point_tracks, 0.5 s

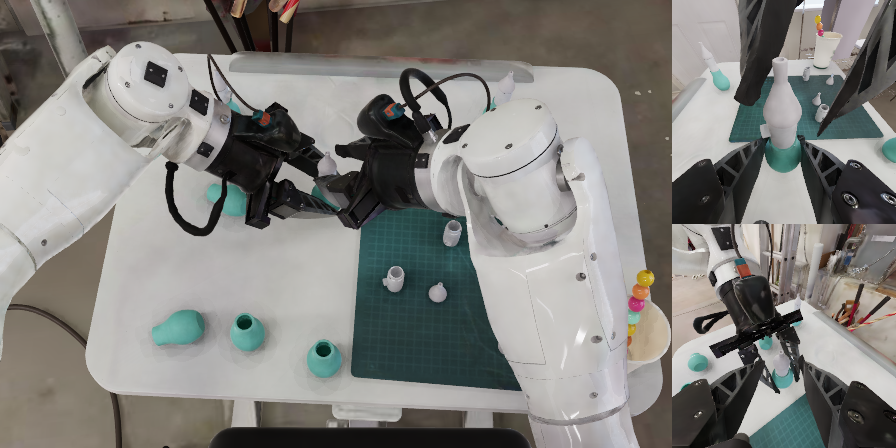R -5 -62 856, -62 -8 78, 60 -69 41, 41. L -8 -30 920, 77 37 52, -11 88 -47, 37. Camera 855, -2 -49 -87
0: (408.7, 168.8, 0.763)
1: (313.6, 185.5, 0.844)
2: (348.1, 147.6, 0.869)
10: (242.2, 154.1, 0.858)
11: (326.1, 219.8, 0.907)
12: (332.0, 176.7, 0.934)

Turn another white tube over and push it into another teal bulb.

0: (432.8, 175.0, 0.756)
1: (334.0, 191.2, 0.837)
2: (368.6, 152.3, 0.862)
10: (242.3, 154.1, 0.858)
11: (328.1, 205.5, 0.916)
12: (330.1, 190.4, 0.925)
